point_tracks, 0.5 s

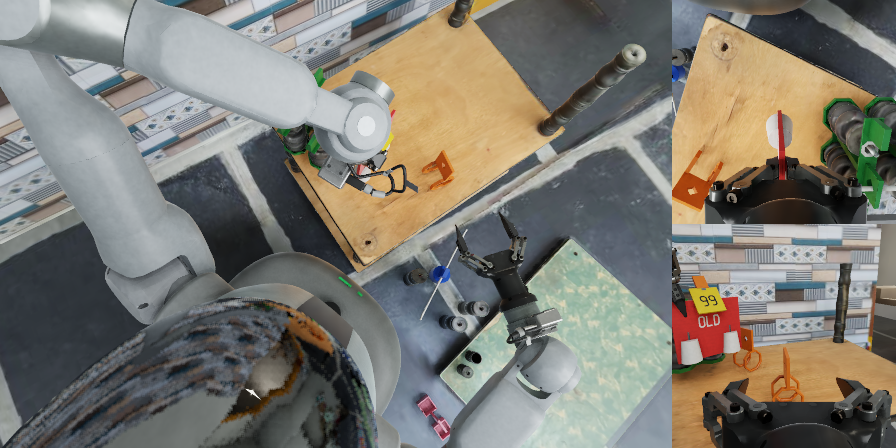R 300 -8 778, -28 -89 37, 96 -28 7, 97. L 59 -133 754, 14 -2 99, -85 -52 10, 6. Camera 1257, 0 -21 -98
0: (503.6, 273.5, 0.734)
1: (452.3, 227.9, 0.774)
2: (503.8, 212.7, 0.782)
10: (360.5, 148.4, 0.635)
11: (359.2, 155.8, 0.755)
12: (370.1, 162.1, 0.752)

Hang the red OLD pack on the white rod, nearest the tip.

0: (503.6, 273.6, 0.734)
1: (452.3, 228.0, 0.774)
2: (503.8, 212.8, 0.782)
10: (354.1, 142.6, 0.636)
11: (355.1, 152.3, 0.756)
12: (363.5, 157.2, 0.754)
